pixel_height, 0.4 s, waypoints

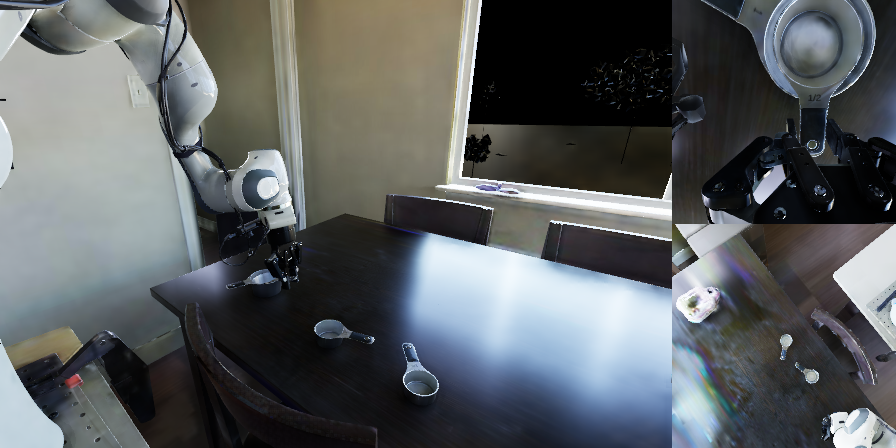R -129 430 768, 13 99 -6, 43 0 90, 36. Camera 478, 0 33 94, 100 1 0

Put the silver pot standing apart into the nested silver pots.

R290262107499499500514
